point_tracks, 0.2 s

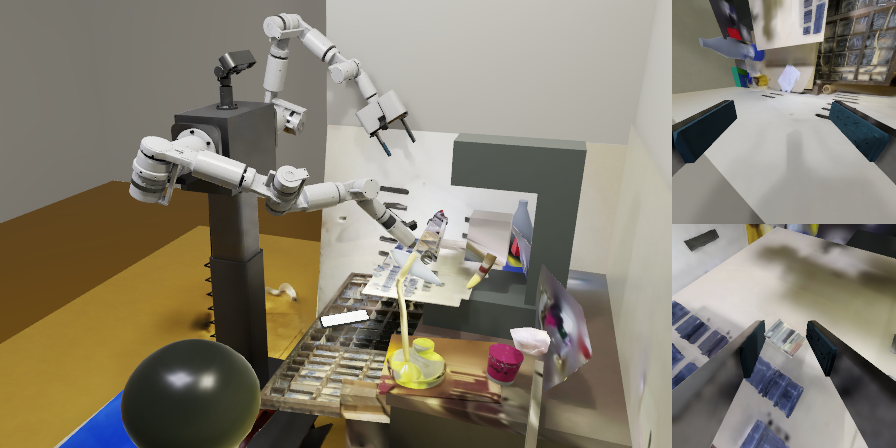R 270 89 1870, 69 60 40, 25 33 -91, 41. L 226 -274 2073, 52 85 8, -77 42 47, 94. Camera 742, 0 -94 -34
0: (396.8, 229.2, 1.822)
1: (417.7, 248.5, 1.898)
2: (425.0, 255.6, 1.842)
10: (383.1, 116.2, 2.063)
11: (387.3, 153.7, 2.100)
12: (414.1, 137.9, 2.046)

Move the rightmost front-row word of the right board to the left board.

0: (396.7, 230.1, 1.823)
1: (420.0, 251.7, 1.880)
2: (422.5, 254.0, 1.862)
